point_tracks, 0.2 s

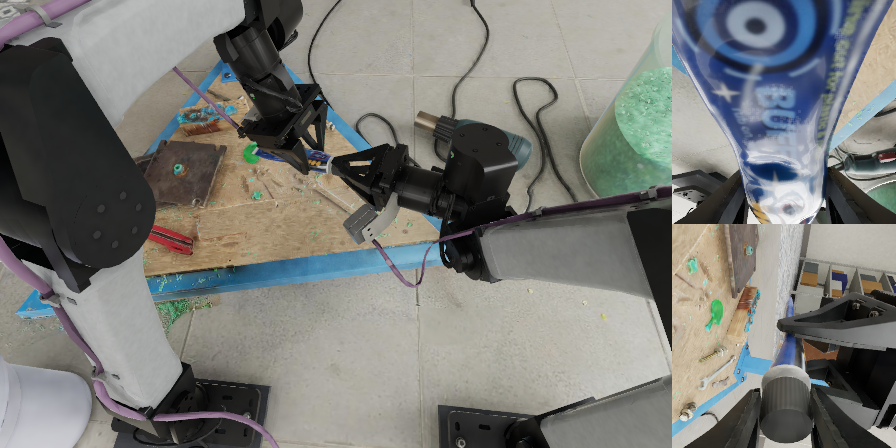R 11 -81 481, -88 -31 36, -23 -37 -90, 25. L -39 -100 496, 36 58 73, 48 -79 38, 38. Camera 549, -5 -44 -90
0: (424.3, 191.6, 0.438)
1: (346.9, 176.2, 0.501)
2: (340.4, 160.2, 0.461)
10: (269.4, 86.7, 0.408)
11: (319.8, 143.7, 0.507)
12: (300.1, 171.2, 0.485)

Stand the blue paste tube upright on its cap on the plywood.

0: (419.6, 189.8, 0.441)
1: (339.8, 179.0, 0.497)
2: (339.8, 155.0, 0.470)
10: (271.5, 87.5, 0.408)
11: (316.2, 153.2, 0.498)
12: (309.3, 162.7, 0.491)
